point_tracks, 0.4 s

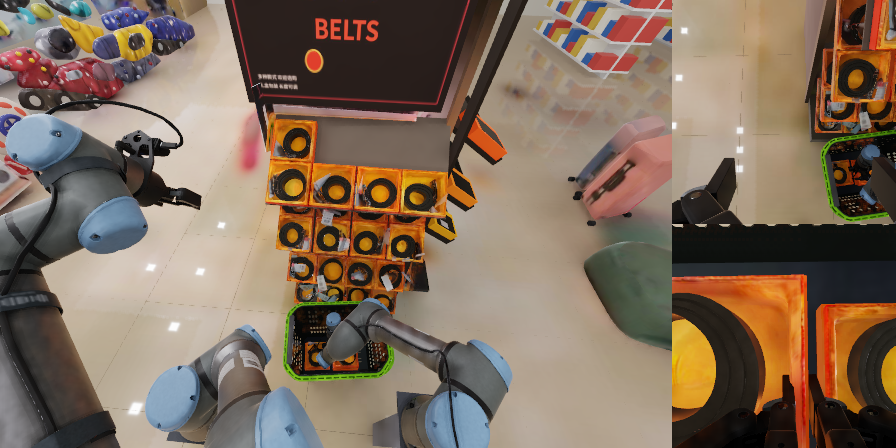R -14 754 1532, 0 85 53, -100 3 -4, 11. L -381 -48 645, 1 19 98, 100 9 -3, 88. Camera 1777, 1 -64 -77
0: (333.5, 340.5, 1.469)
1: (336.1, 353.0, 1.533)
2: (330.9, 353.2, 1.532)
10: (145.7, 188.6, 0.527)
11: (202.6, 206.3, 0.643)
12: (159.9, 202.6, 0.647)

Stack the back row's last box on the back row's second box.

0: (333.7, 340.9, 1.471)
1: (335.4, 353.4, 1.535)
2: (332.0, 353.5, 1.534)
